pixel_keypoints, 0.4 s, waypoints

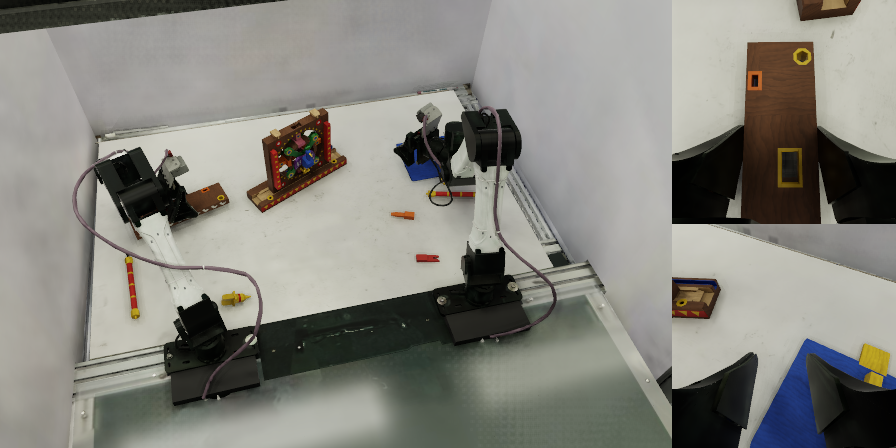R 190 -219 1552, -66 -46 60, 75 -52 42, 49. L -383 -54 1467, 76 -1 65, 49 66 -57, 69. Camera 1148, 0 -62 -78

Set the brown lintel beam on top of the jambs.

R602407500559391499578372501 L318380395367399415361380399
